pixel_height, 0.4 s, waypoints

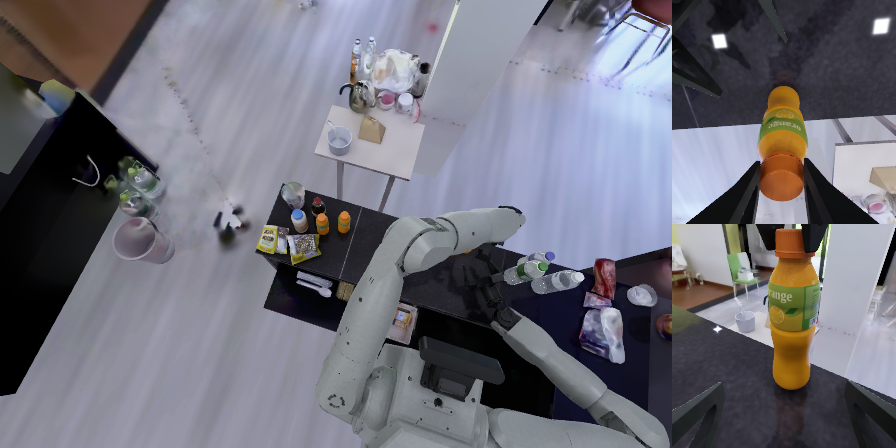R 526 1259 248, -26 17 95, 97 0 26, 89. L 512 1167 322, 0 100 0, -92 0 39, 31. Camera 1340, 0 95 31, 100 0 0

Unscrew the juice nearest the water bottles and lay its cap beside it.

R476264081500500500499 L478240157500499499469
